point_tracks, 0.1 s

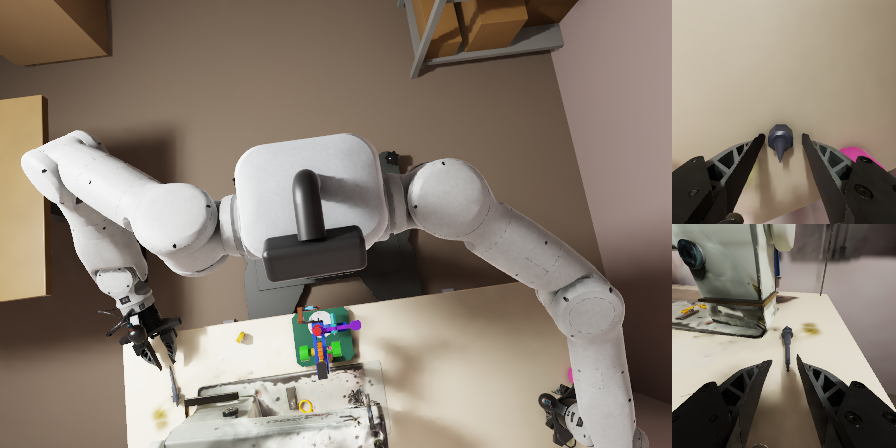R -431 354 979, 30 92 25, -94 32 -6, 37. L 544 453 975, 12 22 97, 45 -88 15, 52. Camera 1047, 0 -16 -99
0: (146.2, 323.2, 0.949)
1: (177.1, 359.7, 0.981)
2: (155.4, 367.5, 0.978)
10: (573.7, 415.6, 0.859)
11: (556.3, 390.0, 0.980)
12: (545.9, 416.9, 0.970)

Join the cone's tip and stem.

0: (147.5, 325.9, 0.955)
1: (177.0, 362.8, 0.987)
2: (155.6, 370.0, 0.983)
10: (573.7, 415.6, 0.859)
11: (556.3, 389.9, 0.980)
12: (545.8, 417.1, 0.970)
